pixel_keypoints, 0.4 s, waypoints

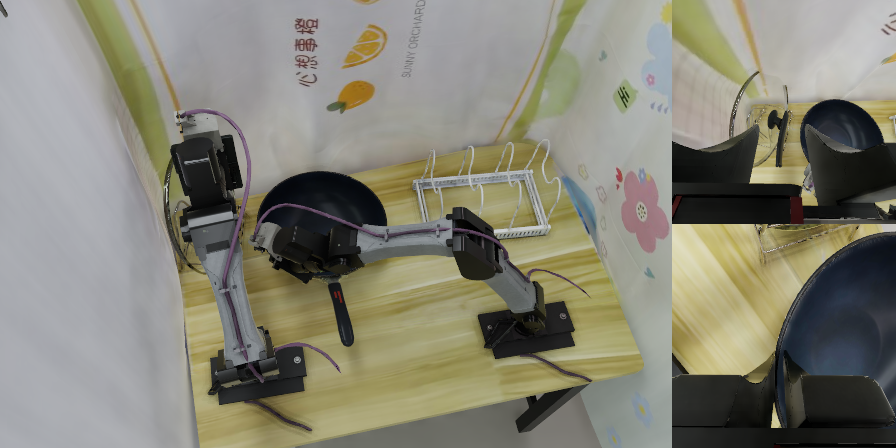R -104 100 1406, -58 8 81, 37 -87 34, 7. L -234 -109 1155, -19 -58 79, 98 -19 10, 55. Camera 1362, 0 -50 -86

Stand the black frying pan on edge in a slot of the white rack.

R507478437460503421465495425 L378466497395408498352420497
